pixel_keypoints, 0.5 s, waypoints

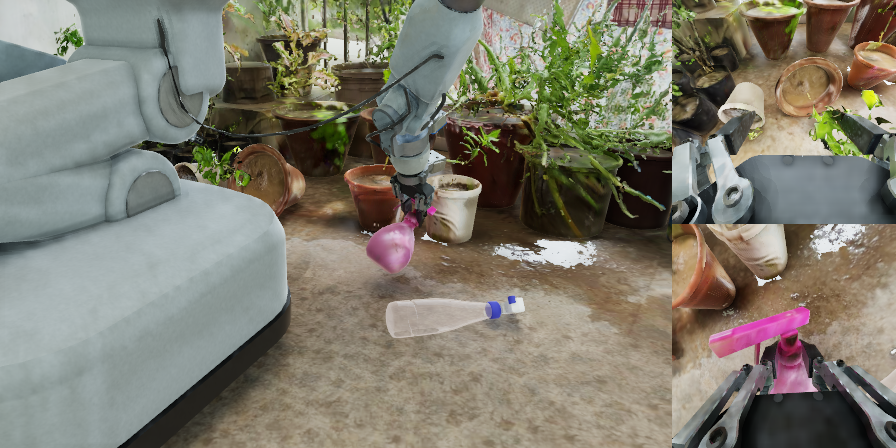R 166 -9 1194, 15 67 72, 69 45 -56, 30. L -350 -200 1404, 49 28 82, 80 23 -56, 101. Camera 588, 0 -92 -39

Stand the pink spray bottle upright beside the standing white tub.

R579435498581472505589478522
